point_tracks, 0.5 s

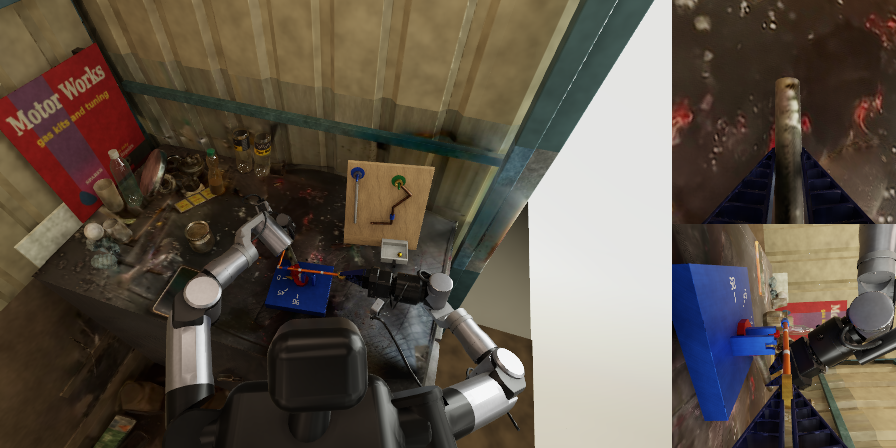R 20 156 1079, -99 -11 13, -3 -65 -76, 7. L -194 30 1258, -6 -2 100, 89 -46 4, 22. Camera 1040, 0 -63 -78
0: (382.0, 280.5, 1.064)
1: (342.7, 277.6, 1.090)
2: (342.6, 272.8, 1.069)
10: (277.8, 234.1, 1.138)
11: (286.7, 229.6, 1.259)
12: (276.1, 235.0, 1.257)

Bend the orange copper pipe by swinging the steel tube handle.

0: (381.5, 282.3, 1.073)
1: (342.6, 278.3, 1.097)
2: (342.5, 274.9, 1.081)
10: (277.8, 234.2, 1.138)
11: (283.9, 231.0, 1.258)
12: (278.8, 233.6, 1.257)
